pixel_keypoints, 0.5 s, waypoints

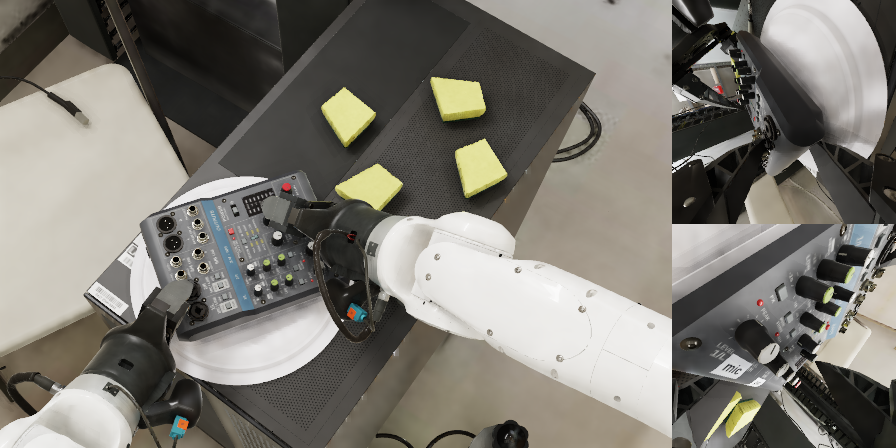R -43 -16 946, -64 -23 73, -69 -24 -68, 79. L -171 82 900, 29 -53 79, -38 70 61, 45. Camera 902, 0 -43 -90

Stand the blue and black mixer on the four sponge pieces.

R522524496484503498417468494 L296720501348617486353599516
